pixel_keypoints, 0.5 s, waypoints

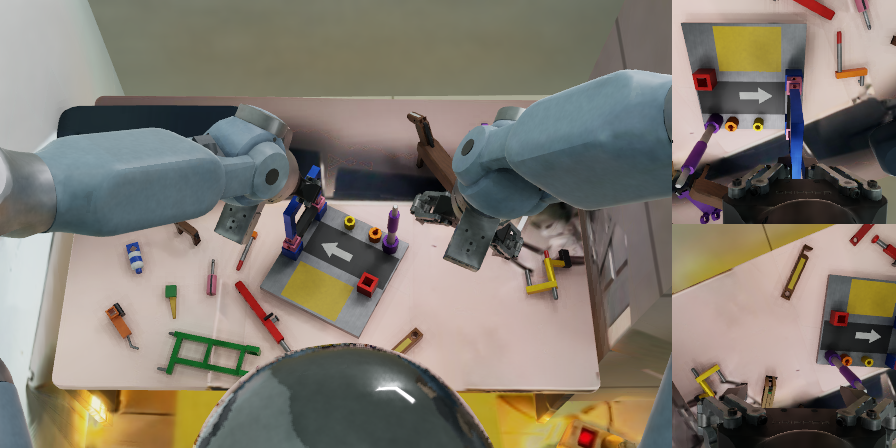R 162 19 1134, -2 24 97, -91 -40 8, 99. L -43 -50 1215, 20 6 98, -88 -42 21, 12. Camera 1215, 0 -43 -90

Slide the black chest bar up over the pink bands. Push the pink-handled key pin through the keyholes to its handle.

R603498535590530538557501524 L444431484453435487480454485
